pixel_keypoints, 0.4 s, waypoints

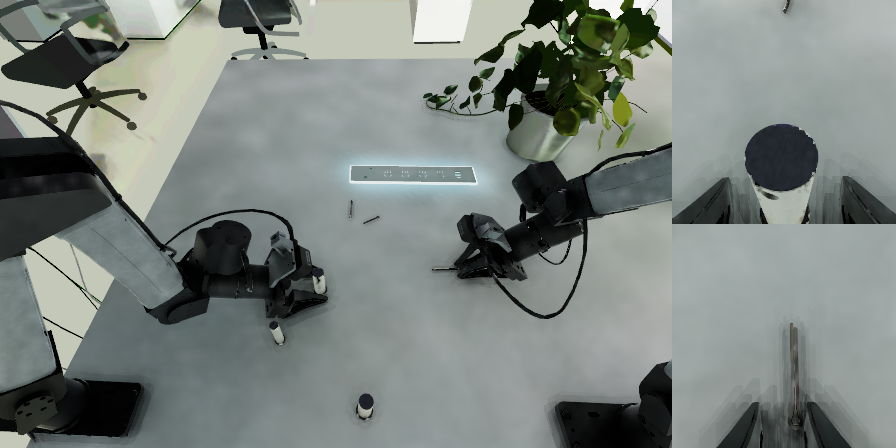R 238 82 629, -68 48 55, -2 -76 65, 23. L -34 109 607, 89 12 43, 19 77 -61, 53. Camera 565, -3 -62 -78

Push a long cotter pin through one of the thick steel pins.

R689521502628576507623551500 L415586500485616503478567497
